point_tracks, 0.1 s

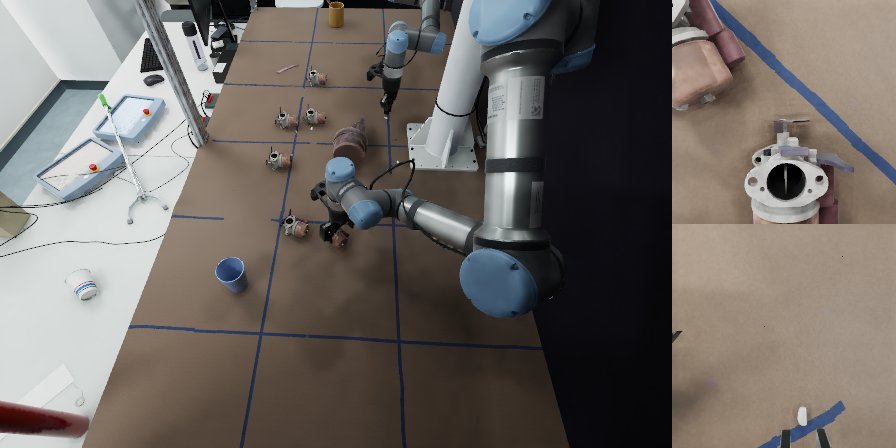R 225 -496 1511, 1 57 82, 53 -70 48, 21. L 14 34 1145, 1 56 83, 77 -53 35, 88. Camera 1017, -1 -56 -83
0: (390.9, 85.5, 1.412)
1: (385.5, 112.8, 1.501)
2: (389.8, 107.6, 1.520)
10: (340.2, 212.9, 1.046)
11: (352.7, 225.5, 1.164)
12: (327.6, 243.3, 1.126)

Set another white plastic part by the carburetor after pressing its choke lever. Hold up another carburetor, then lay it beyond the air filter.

0: (390.5, 87.9, 1.421)
1: (385.2, 114.9, 1.510)
2: (389.5, 109.7, 1.530)
10: (339.9, 214.9, 1.055)
11: (352.5, 227.3, 1.173)
12: (327.4, 245.1, 1.135)
